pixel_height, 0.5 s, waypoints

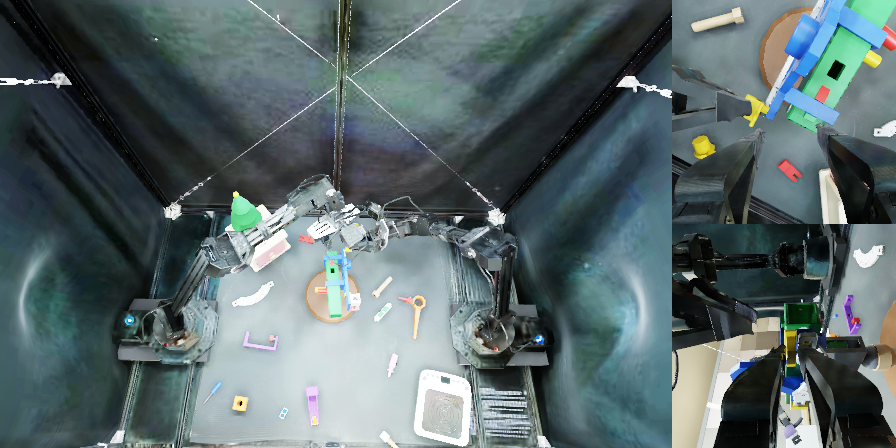R 69 1074 444, -94 -2 -33, -1 100 -4, 7. L 23 1032 436, 14 94 -31, -81 -7 -58, 39. Camera 1256, 2 90 44, 100 -2 0

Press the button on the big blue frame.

R351247182500500500493 L336244224500500500501
